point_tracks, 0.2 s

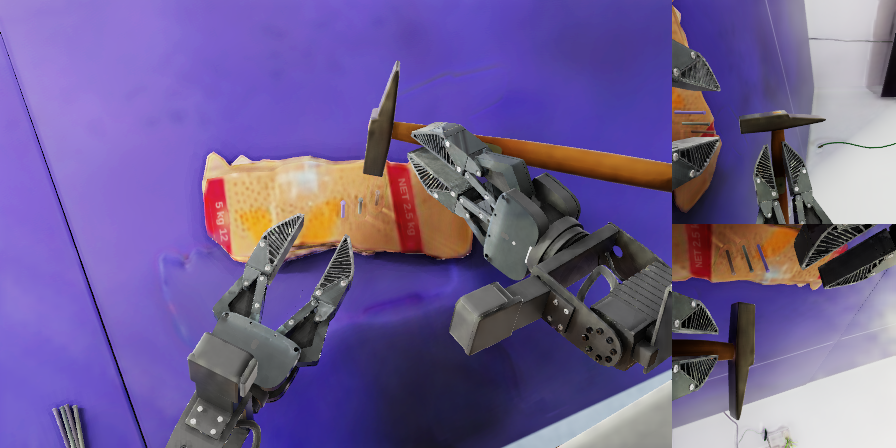R 86 -76 777, -60 -58 55, 9 -73 -67, 21. L -15 13 788, 44 -80 41, 90 42 -14, 44. Camera 847, 0 -32 -95
0: (522.0, 215.6, 0.711)
1: (424.7, 159.1, 0.791)
2: (431.7, 123.9, 0.763)
10: (259.2, 347.0, 0.738)
11: (350.6, 252.1, 0.783)
12: (289.7, 223.3, 0.792)

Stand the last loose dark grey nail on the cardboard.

0: (517.8, 210.3, 0.708)
1: (429.9, 147.1, 0.789)
2: (434.9, 128.9, 0.777)
10: (255.0, 349.5, 0.732)
11: (347.5, 254.7, 0.779)
12: (285.9, 225.8, 0.789)
